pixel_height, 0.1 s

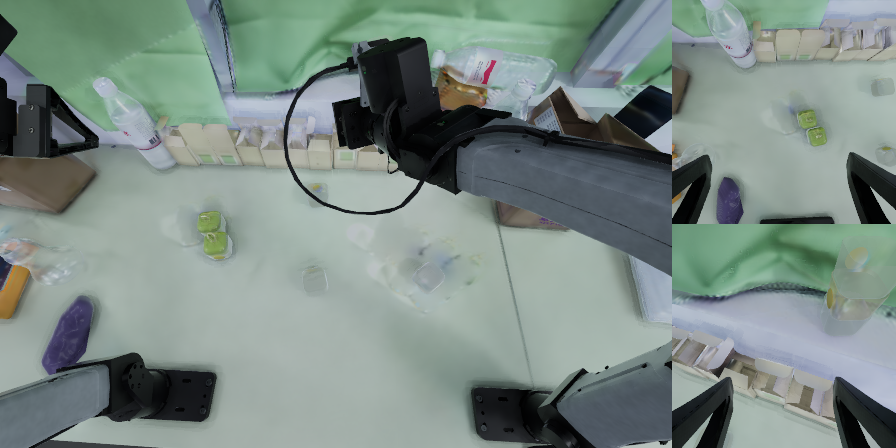R 37 356 396, -23 51 83, 96 -2 28, 71. L -338 245 235, 4 88 47, 100 -2 -6, 98. Camera 548, -2 89 45, 100 2 0

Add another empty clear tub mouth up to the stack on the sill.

R339145154505518502501 L044137303500500500501
